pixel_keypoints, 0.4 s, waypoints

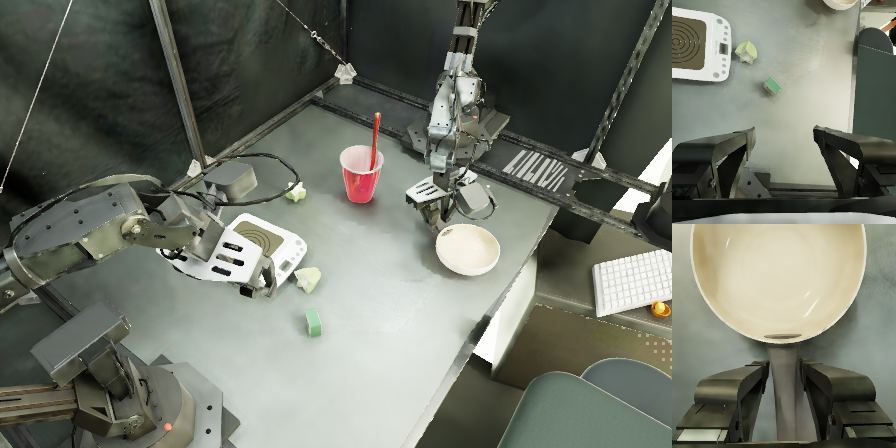R 216 -1 996, 8 80 60, -86 36 -36, 26. L -114 80 632, 41 39 82, 84 18 -51, 54. Camera 751, 0 -69 -72

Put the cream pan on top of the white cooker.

R591395445593472445585476454 L357544500437599500396579500
